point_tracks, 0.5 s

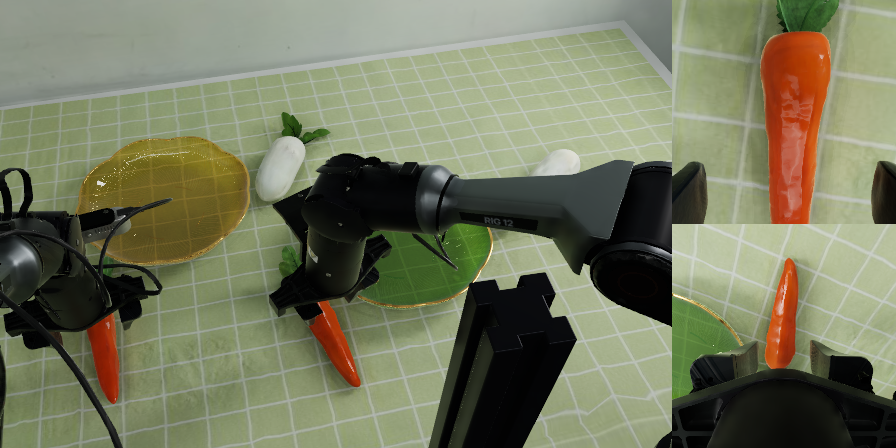R -11 90 803, -7 52 85, -83 44 -34, 49. L -285 120 806, -9 47 88, 94 -26 24, 69. Camera 757, 0 -65 -76
0: (333.6, 251.5, 0.701)
1: (350.8, 287.7, 0.815)
2: (300.9, 316.0, 0.792)
10: (66.1, 287.3, 0.700)
11: (130.5, 315.7, 0.816)
12: (52.7, 338.5, 0.795)

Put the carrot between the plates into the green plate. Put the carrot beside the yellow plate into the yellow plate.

0: (341.2, 260.3, 0.708)
1: (360.3, 299.0, 0.819)
2: (307.6, 322.5, 0.798)
10: (66.1, 287.3, 0.700)
11: (130.9, 315.7, 0.817)
12: (52.3, 338.7, 0.795)
